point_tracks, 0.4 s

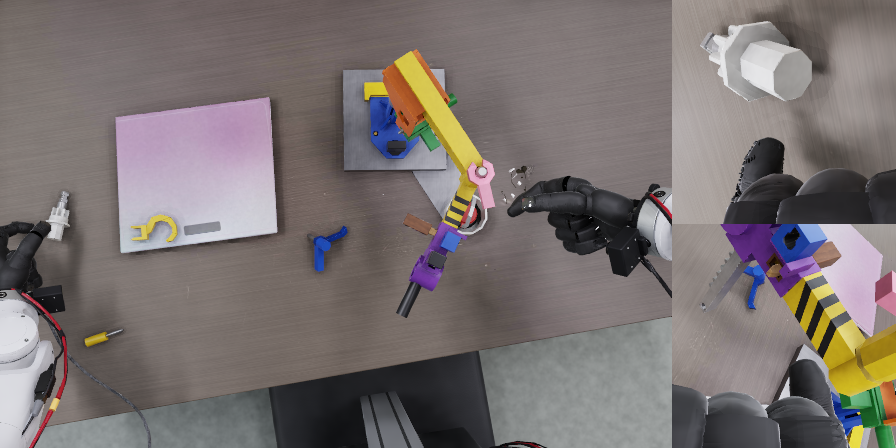R 238 -8 885, -98 -21 3, -2 -4 -100, 52, tips -3 -109 201, 3 -179 198, -3 -123 118, 10 -123 107, 23 -120 99. L -477 12 1125, 41 -81 42, -71 1 71, 46, tips -32 111 200, -27 169 199, -27 122 116, -12 121 111, 6 120 104. Camera 1167, 0 -8 -100
0: (617.8, 237.5, 0.881)
1: (517.1, 219.3, 0.921)
2: (531.1, 216.5, 0.849)
3: (-0.003, -0.109, 0.201)
4: (0.003, -0.179, 0.198)
5: (-0.003, -0.123, 0.118)
6: (0.010, -0.123, 0.107)
7: (0.023, -0.120, 0.099)
10: (-6.5, 295.6, 1.074)
11: (30.9, 231.8, 1.148)
12: (47.6, 231.6, 1.101)
13: (-0.032, 0.111, 0.200)
14: (-0.027, 0.169, 0.199)
15: (-0.027, 0.122, 0.116)
16: (-0.012, 0.121, 0.111)
17: (0.006, 0.120, 0.104)

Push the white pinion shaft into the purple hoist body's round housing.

0: (617.9, 237.5, 0.881)
1: (517.3, 219.3, 0.920)
2: (531.0, 216.5, 0.850)
7: (0.024, -0.120, 0.099)
10: (-6.0, 296.5, 1.079)
11: (30.4, 233.1, 1.154)
12: (47.6, 232.4, 1.105)
13: (-0.032, 0.112, 0.200)
14: (-0.027, 0.168, 0.199)
